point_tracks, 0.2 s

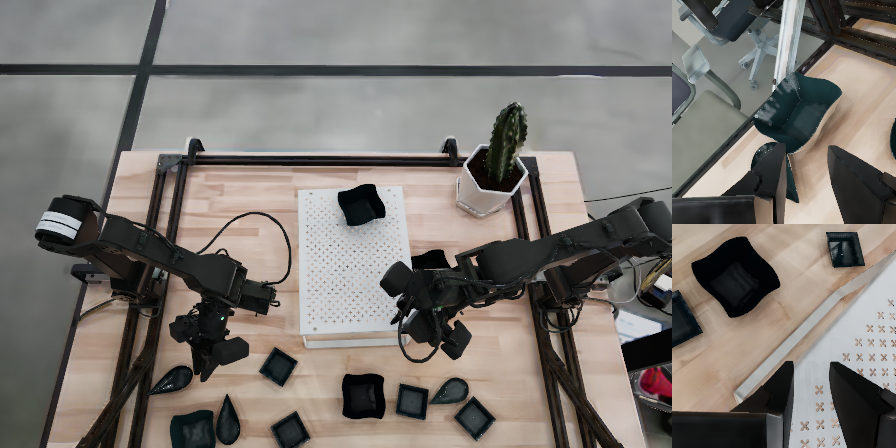R 119 186 852, -52 51 68, -69 -72 0, 18. L -262 289 897, -24 97 10, -71 -24 66, 19. Camera 1040, 0 -43 -90
0: (444.8, 298.6, 0.770)
1: (407.3, 331.9, 0.852)
2: (393.2, 317.3, 0.852)
10: (214.4, 314.1, 0.886)
11: (196.2, 368.0, 0.911)
12: (206.5, 377.2, 0.884)

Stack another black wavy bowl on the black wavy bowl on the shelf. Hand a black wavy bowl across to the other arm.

0: (442.9, 305.6, 0.771)
1: (408.0, 338.8, 0.854)
2: (392.2, 325.8, 0.852)
10: (215.3, 319.4, 0.883)
11: (195.8, 371.1, 0.912)
12: (204.6, 381.4, 0.886)
